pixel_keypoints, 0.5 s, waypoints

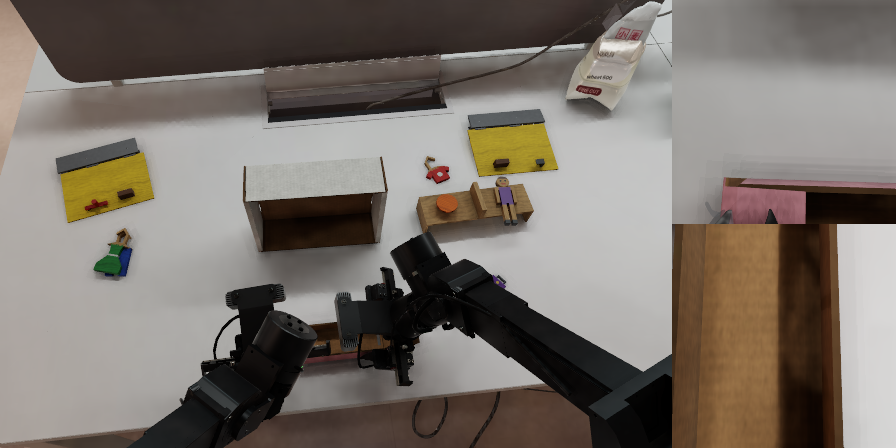R 44 178 756, -55 45 71, -7 -87 49, 53. L -97 171 722, -5 -12 99, 99 -13 4, 11. Camera 756, 0 -50 -87

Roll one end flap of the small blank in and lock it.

R575638500526692510523662483 L426731514439685513426687513
